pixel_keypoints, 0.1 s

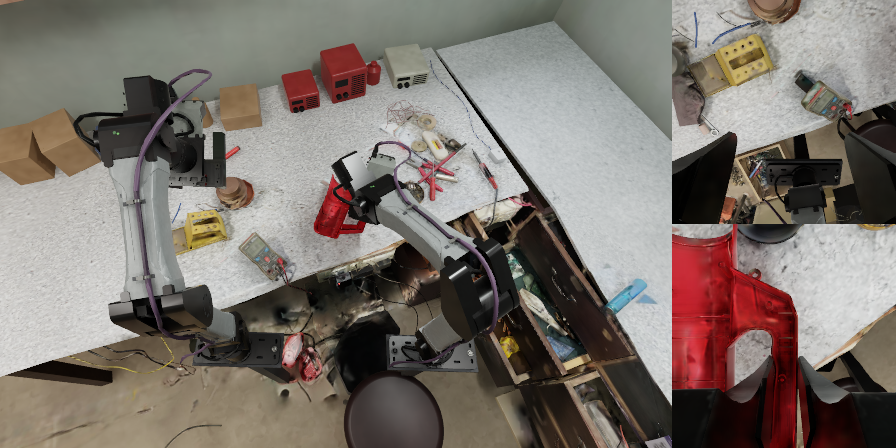R 75 -28 912, 13 -10 99, 95 29 -10, 18. L -273 -85 740, 2 -2 100, 100 2 -2, 87. Camera 913, -1 -46 -89

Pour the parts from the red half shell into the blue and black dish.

R518489525514467515522471519 L338427500
